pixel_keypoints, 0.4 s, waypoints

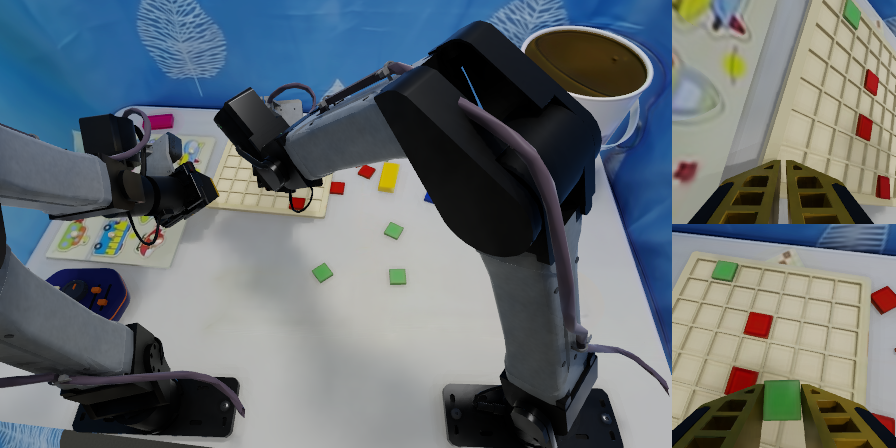R -76 -99 680, -4 -17 98, 100 -9 3, 23. L -216 -50 683, 38 -8 92, 81 -44 -37, 2. Camera 555, -4 -55 -84

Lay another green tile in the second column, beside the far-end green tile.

R415368552421374546442374542 L318461502378456503369465502
